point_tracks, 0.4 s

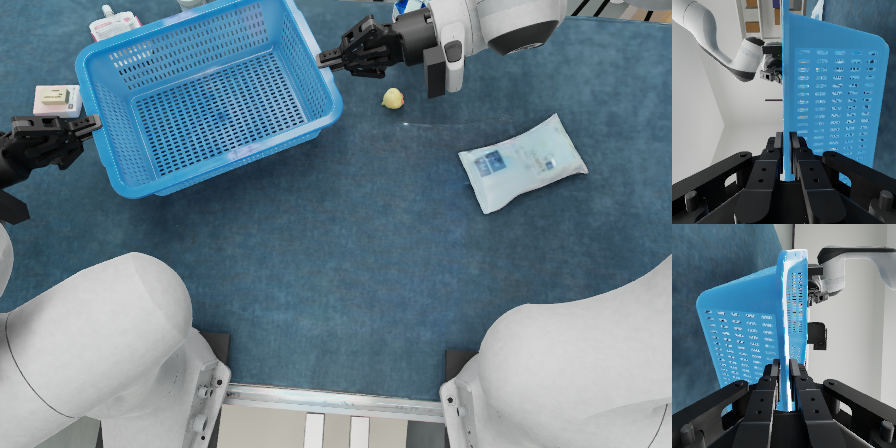R -8 -244 765, -97 22 14, -19 -26 -95, 8. L -356 -140 734, 91 -39 13, -1 29 96, 6. Camera 804, 0 -30 -95
0: (409.1, 40.0, 0.749)
1: (332.2, 66.6, 0.778)
2: (328.4, 56.0, 0.751)
10: (6.2, 158.2, 0.719)
11: (93.1, 131.5, 0.747)
12: (84.9, 122.9, 0.722)

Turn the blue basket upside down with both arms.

0: (424.1, 34.5, 0.707)
1: (344.4, 70.0, 0.731)
2: (341.7, 62.5, 0.711)
10: (-4.2, 147.4, 0.684)
11: (88.0, 124.3, 0.707)
12: (81.3, 117.0, 0.687)
